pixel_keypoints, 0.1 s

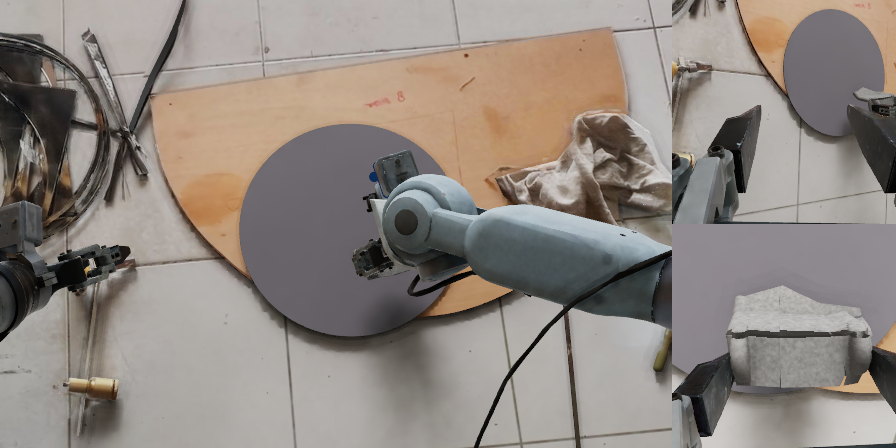R 81 46 1274, -5 17 98, 95 -30 10, 80. L -254 37 1042, 34 -18 93, 89 -25 -37, 55. Camera 1331, 0 -31 -95

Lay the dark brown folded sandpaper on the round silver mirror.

R552498509510537508577506507 L201588500297538500242562500
